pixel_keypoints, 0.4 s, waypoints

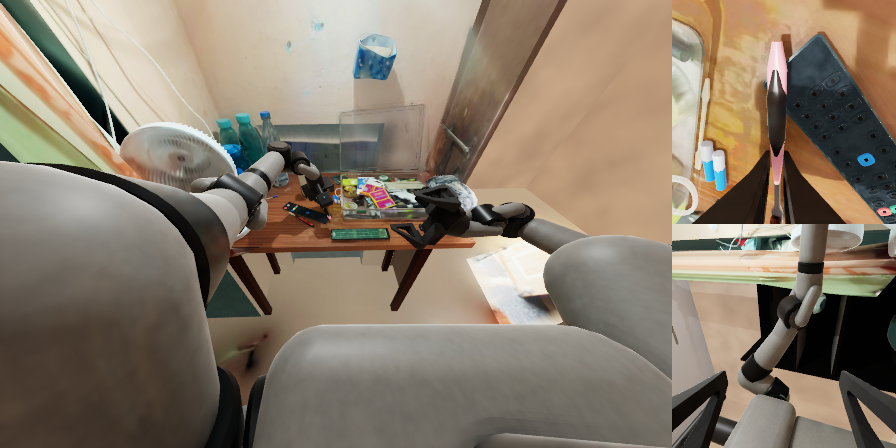R 148 -23 393, -95 -18 -24, -30 69 66, 89. L -49 -73 709, 19 65 73, -92 39 -11, 10. Base. Camera 461, 0 -72 -70

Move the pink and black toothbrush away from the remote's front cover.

R616499500586452502557510503 L478432500484472501489470499 B500500500
